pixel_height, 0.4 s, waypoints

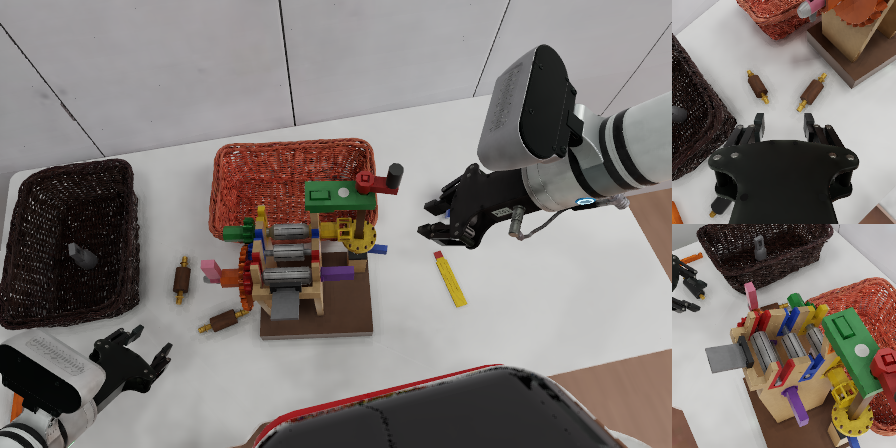R 111 452 235, -51 85 17, 31 0 95, 25. L -263 649 138, 20 73 65, 86 19 -48, 42. Camera 792, 0 89 45, 100 0 0

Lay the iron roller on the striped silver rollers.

R436219339500500500501 L109357103467534525499
